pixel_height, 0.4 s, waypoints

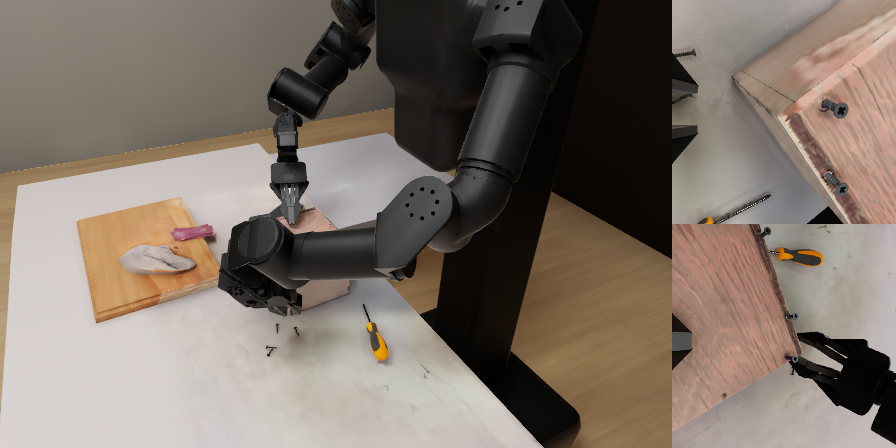R -99 584 961, 8 76 -64, -99 0 -11, 0. L -92 677 769, 33 84 44, 94 -29 -16, 23. Camera 749, 0 53 85, 100 0 0

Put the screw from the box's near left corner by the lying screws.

R291218165500500500500 L288274162512474514501
